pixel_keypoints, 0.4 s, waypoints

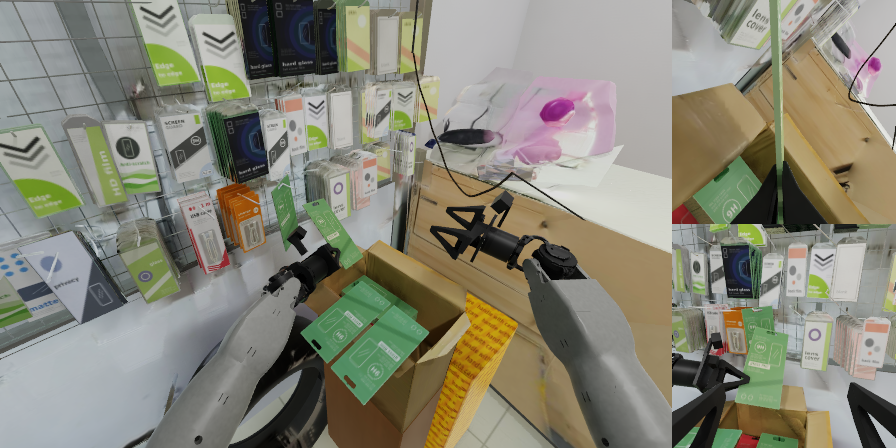R 237 -7 661, -80 -42 43, 59 -45 67, 89. L 1 75 786, 49 -29 82, 64 -51 -57, 3. Base. Camera 1737, -2 -84 -54

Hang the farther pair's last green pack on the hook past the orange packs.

R663531500599511504616481497 L465577485489535486485536479 B500500500
